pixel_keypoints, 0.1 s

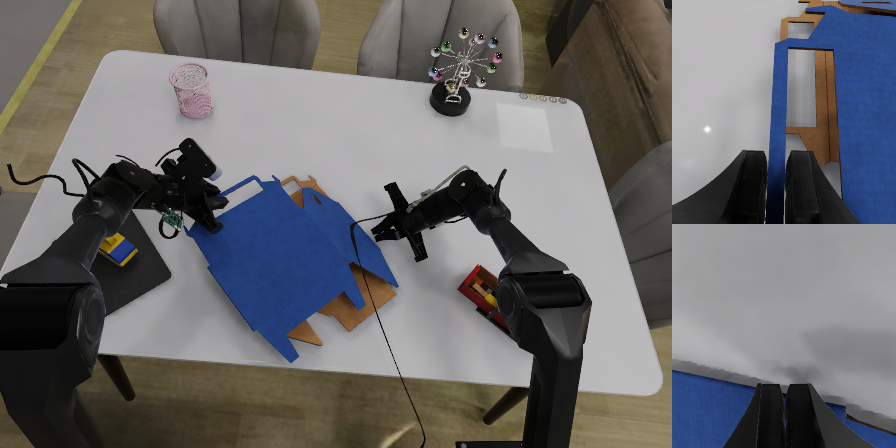R 91 18 924, -68 34 65, 38 92 -8, 0. L -223 -49 840, 39 0 92, 62 74 -27, 9. Camera 814, 9 -51 -86

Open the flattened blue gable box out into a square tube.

R591483501542508500546521500 L352443514402460509395448509
